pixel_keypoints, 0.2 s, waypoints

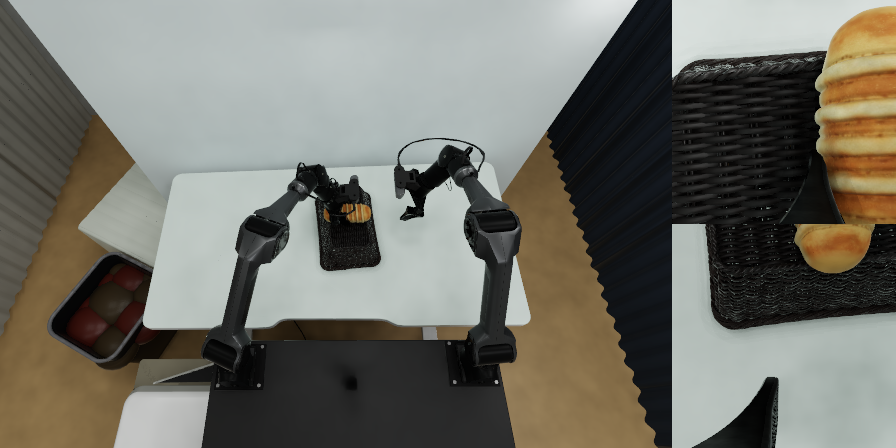R 203 -65 1131, -40 45 80, 0 -87 49, 99. L 32 -32 1182, 46 45 77, 0 86 -50, 56. Camera 1144, -1 -47 -88

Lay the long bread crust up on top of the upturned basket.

R590436500568495498565442502 L493457503511499505511472501
